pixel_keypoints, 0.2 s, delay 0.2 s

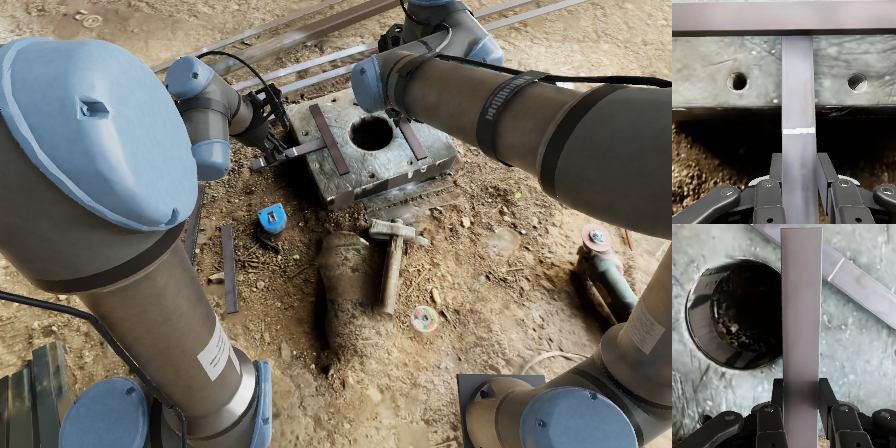R 151 -239 848, -1 40 92, 93 -33 15, 25. L -126 -168 880, 38 22 90, 37 86 -37, 25. Camera 831, 1 -40 -92

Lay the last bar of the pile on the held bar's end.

R492306537489363535497359530 L418360500448399505446389495
